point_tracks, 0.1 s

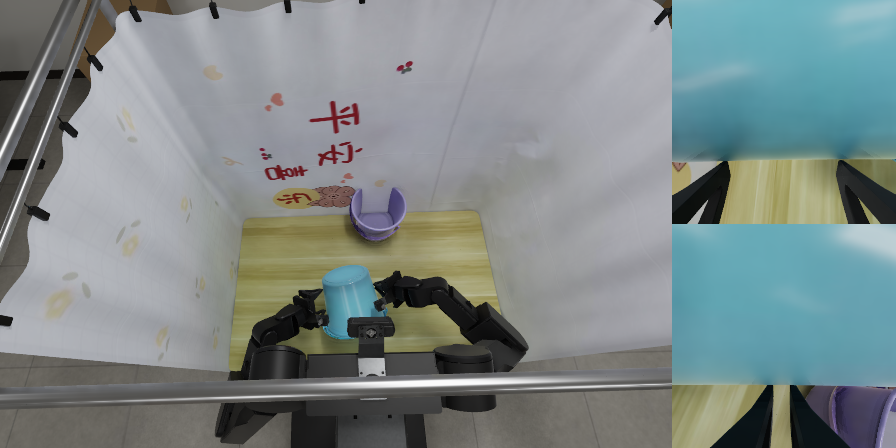R 137 205 1172, -63 0 78, -33 -91 -26, 11. L -50 254 1162, 62 -27 74, 12 96 25, 72. Camera 1345, -2 -41 -91
0: (405.6, 290.9, 1.078)
1: (378.8, 289.8, 1.176)
2: (376.0, 281.7, 1.168)
10: (295.0, 318.1, 1.073)
11: (322.7, 313.8, 1.173)
12: (319.0, 288.3, 1.150)

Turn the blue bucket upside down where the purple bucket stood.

0: (400.3, 289.1, 1.086)
1: (371.5, 284.2, 1.177)
2: (369.2, 276.7, 1.164)
10: (299.2, 313.6, 1.077)
11: (325.1, 305.0, 1.181)
12: (322.1, 281.8, 1.145)
